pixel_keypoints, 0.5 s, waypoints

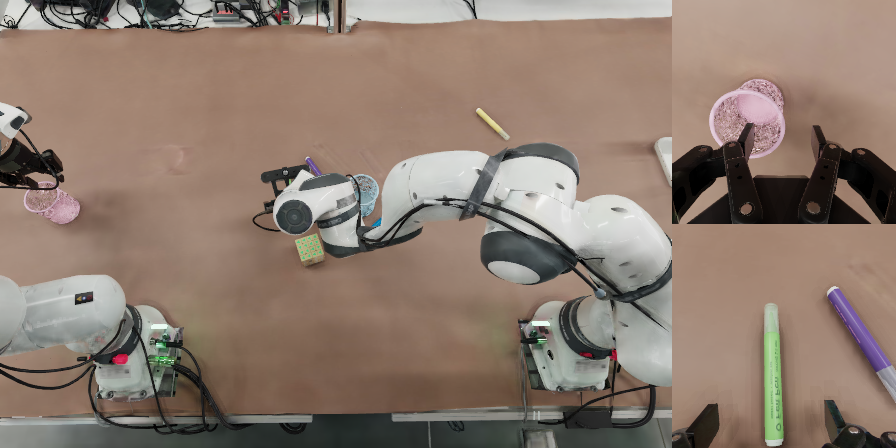R -122 -68 1114, -12 -15 98, 97 -23 8, 85. L -728 -106 1008, 0 37 93, 92 -36 14, 56. Camera 1038, -1 -35 -94

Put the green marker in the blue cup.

R457469499438471499477457500 L176404493226434494198447496
